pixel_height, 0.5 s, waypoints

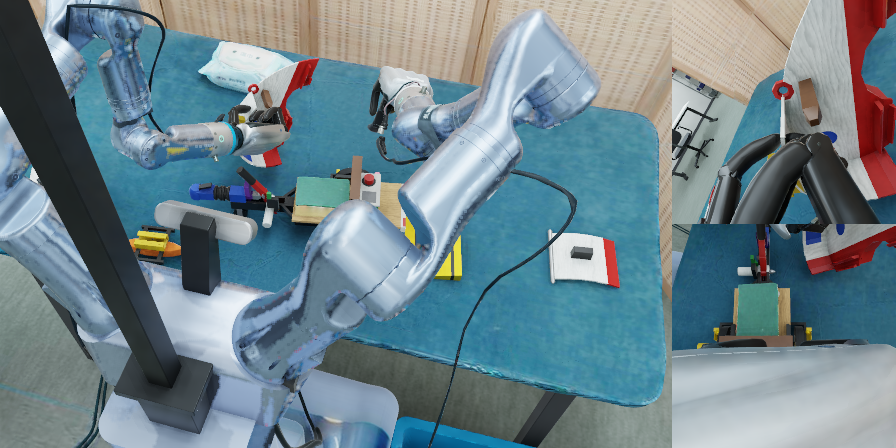R 70 810 820, -58 81 6, 8 -1 100, 26, tips -7 98 113, -25 118 140, -25 80 84, -39 82 69, -57 80 62. L -151 877 914, -42 30 86, 70 71 10, 2, tips 21 96 104, 53 102 133, 46 80 85, 53 84 62, 67 80 48. Camera 1058, 1 80 59, 100 -1 0

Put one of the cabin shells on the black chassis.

R350073299498501478499 L275108192506522519498t500500500i500500500
